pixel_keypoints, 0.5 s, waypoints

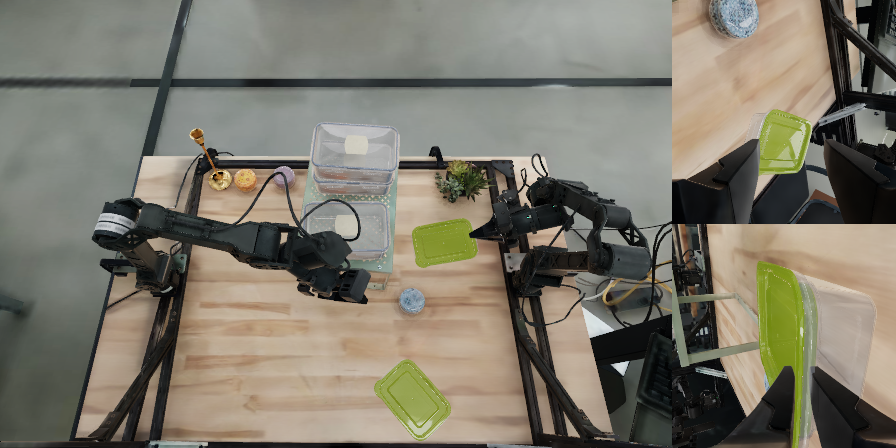R 348 27 1013, -88 26 40, 47 32 82, 8. L 43 155 835, 70 53 49, 60 -7 -79, 35. Camera 1037, -1 -42 -91

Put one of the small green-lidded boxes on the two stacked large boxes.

R694490477641508480642512474 L520634574554700551539682560
